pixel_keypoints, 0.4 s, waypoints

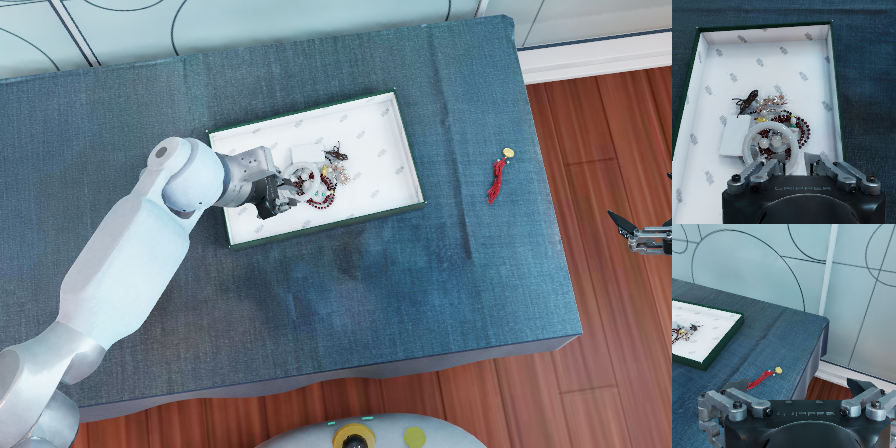R 429 -45 1099, -41 -50 76, 85 -51 12, 104. L -67 -48 1288, 45 6 89, 24 95 -19, 22. Camera 1274, 0 -28 -96

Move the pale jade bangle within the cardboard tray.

L429451516469476515463446515
